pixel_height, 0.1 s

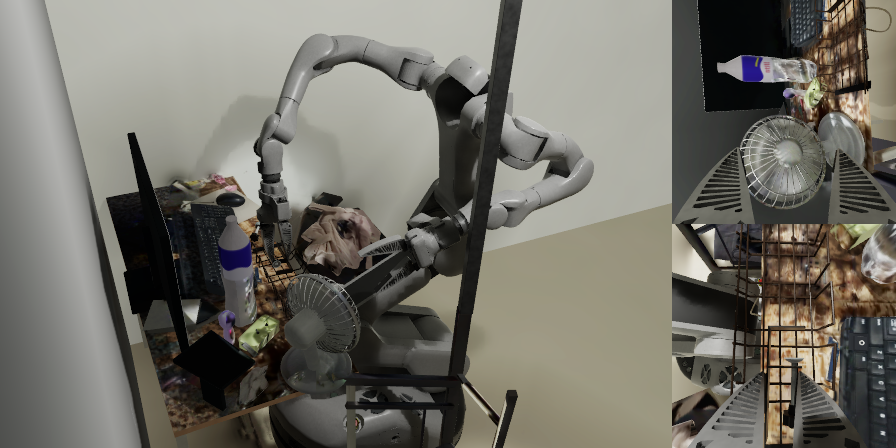R -175 1207 1592, 6 97 -25, -92 -5 -39, 39. L 86 1012 1269, -89 34 -31, 34 94 7, 119. Camera 1241, 0 56 83, 100 0 0

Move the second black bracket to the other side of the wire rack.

R278256029500500500487
